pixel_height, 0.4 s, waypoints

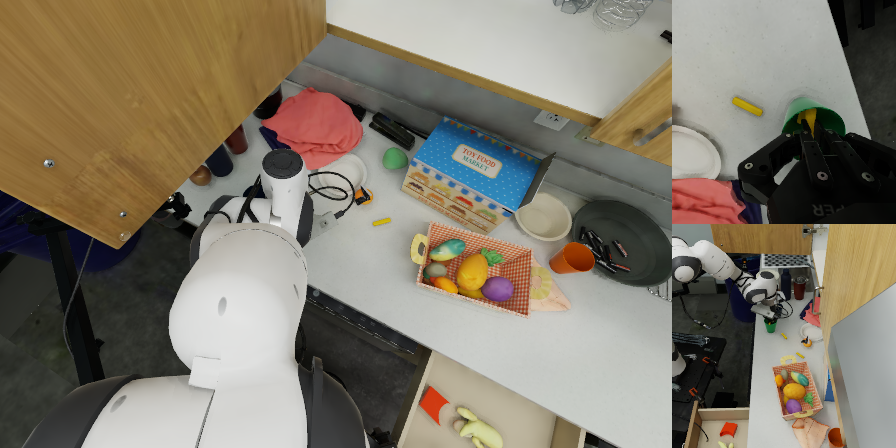R -122 793 329, -8 100 4, -84 -5 -55, 12. Camera 1053, 0 92 40, 100 0 0

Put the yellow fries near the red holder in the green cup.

R291230252502501499490
